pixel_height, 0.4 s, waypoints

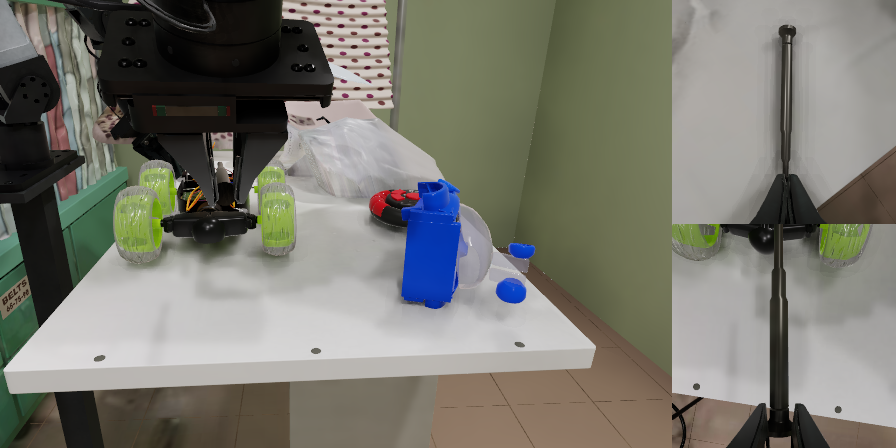R -66 80 278, -12 89 44, 97 1 25, 14. L -232 179 683, 53 78 -35, -46 -8 -88, 2. Camera 195, 1 36 93, 100 -3 0

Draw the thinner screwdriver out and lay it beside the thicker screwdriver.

R224181115500500500486 L187167017506499493498
